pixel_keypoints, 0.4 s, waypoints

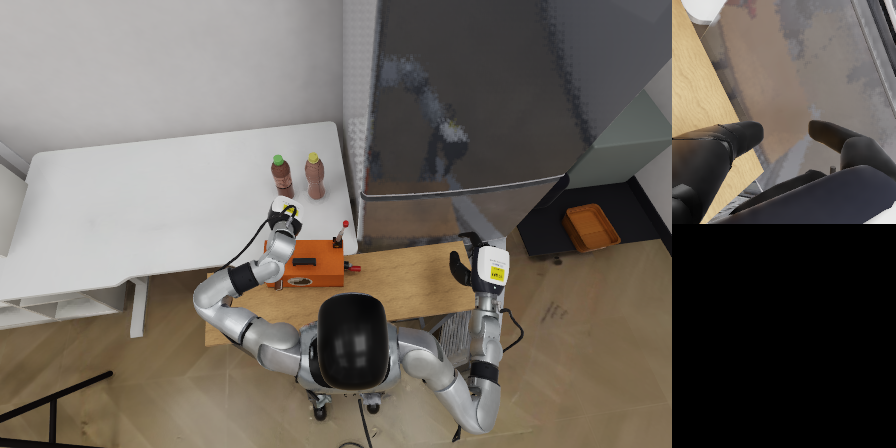R 333 59 983, -40 -43 81, 32 -89 -32, 40, tips -19 96 190, -20 149 198, -18 101 111, -37 101 107, -57 105 101. L -140 32 1026, -12 46 88, 14 -87 48, 38, tips 10 95 192, 12 149 197, 12 102 112, 31 108 109, 50 113 101. Camera 1120, -1 -46 -89

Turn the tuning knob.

R654567500616549501627516499t500501500i500499500m500500500r500500500 L447500521444512519441543516t500500500i500500500m500500500r500500500
